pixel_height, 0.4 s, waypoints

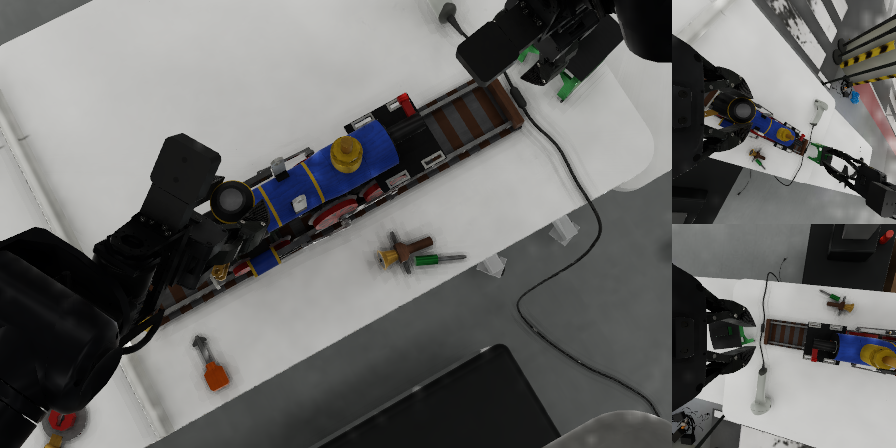R 221 936 407, -2 99 10, -62 -9 78, 40. L -111 899 221, 29 81 50, 86 0 -51, 49. Camera 1101, 0 98 21, 100 0 0

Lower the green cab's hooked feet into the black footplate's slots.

R590012166493491496501 L237199202500500500457
